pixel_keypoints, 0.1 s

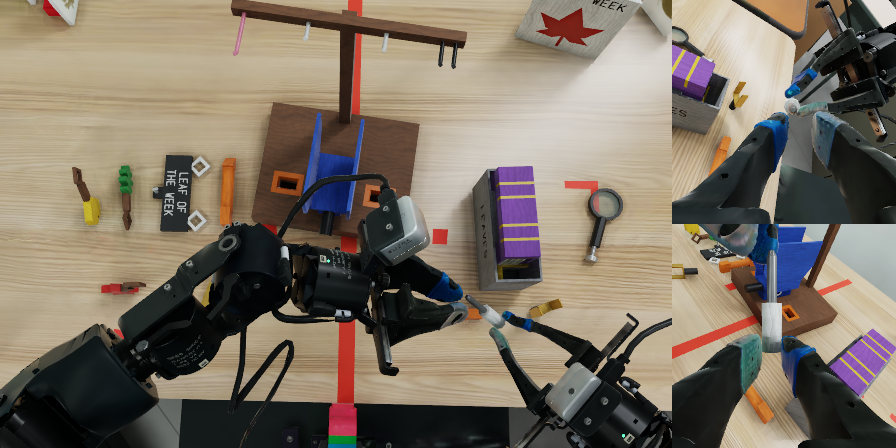R 161 98 638, -68 -61 41, 64 -76 -7, 11. L 112 74 609, 94 17 30, 9 71 -69, 16. Camera 822, 0 -22 -98

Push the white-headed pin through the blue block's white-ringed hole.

R771758496655656511665630512 L446593484576629494566577496
